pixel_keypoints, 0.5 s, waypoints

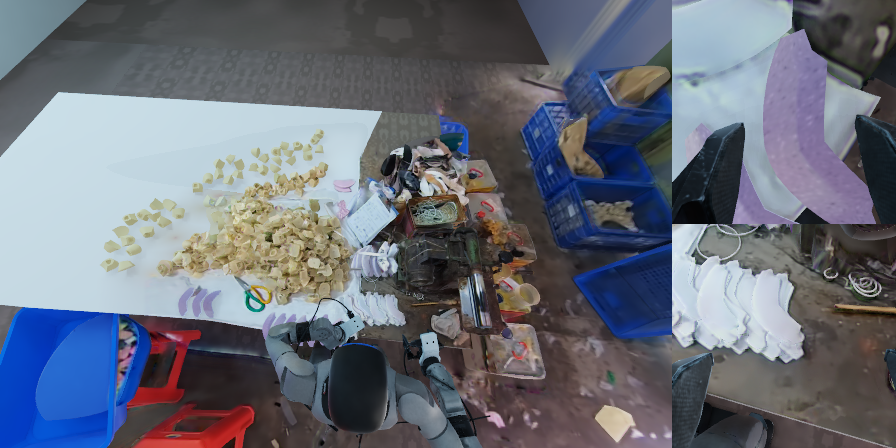R 275 378 893, -13 -40 91, 99 -15 8, 82. L 48 414 1012, 36 24 90, 50 77 -40, 49. Camera 1109, 0 -46 -89

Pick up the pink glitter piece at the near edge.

R589708518566664517582657510 L501665505516669507508648502
